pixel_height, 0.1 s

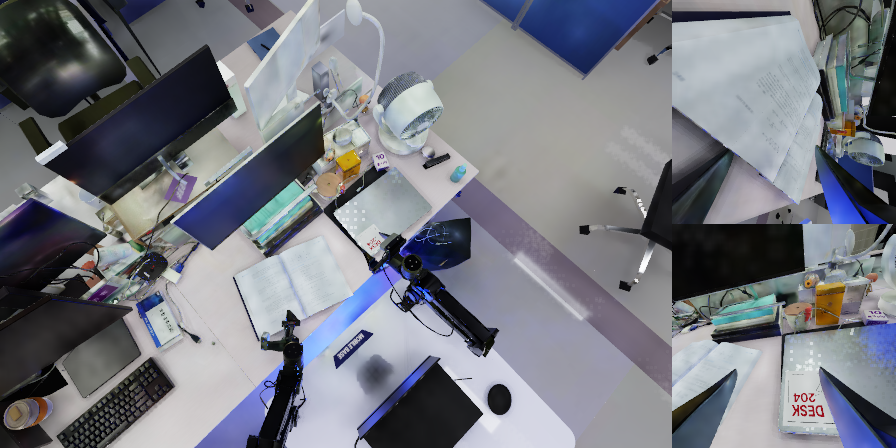R 132 1244 318, -69 24 68, 72 16 67, 87. L -166 1323 54, -21 54 82, 12 -81 57, 87. Camera 1373, 0 95 30, 100 0 0

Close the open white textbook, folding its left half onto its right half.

L288319049501502500500
